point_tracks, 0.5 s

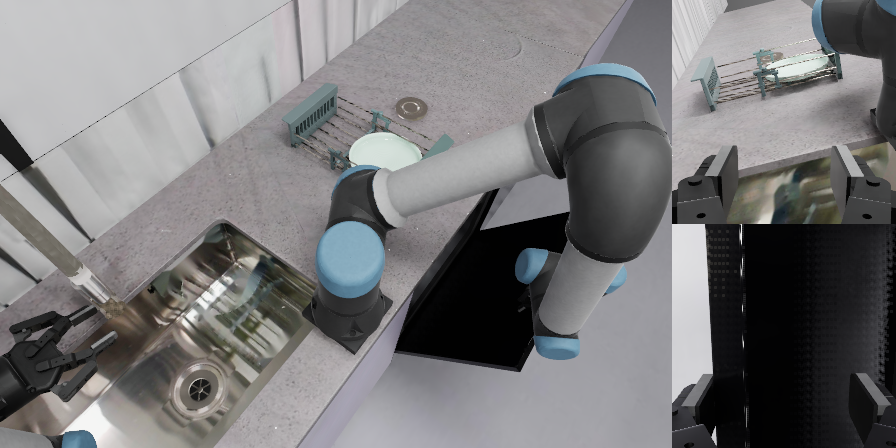R 512 237 1110, -11 50 86, -78 -58 23, 61. L -368 158 658, 64 -49 59, 70 68 -21, 45. Camera 856, 0 -57 -82
0: (560.5, 300.0, 1.007)
1: (548.6, 325.9, 1.101)
2: (520.6, 306.1, 1.120)
10: (9.7, 382.6, 0.587)
11: (108.0, 343.1, 0.651)
12: (83.0, 312.1, 0.665)

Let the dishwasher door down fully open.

0: (566.2, 310.0, 1.017)
1: (553.6, 334.7, 1.111)
2: (525.9, 314.9, 1.130)
10: (9.7, 382.6, 0.587)
11: (108.0, 343.1, 0.651)
12: (83.0, 312.0, 0.665)
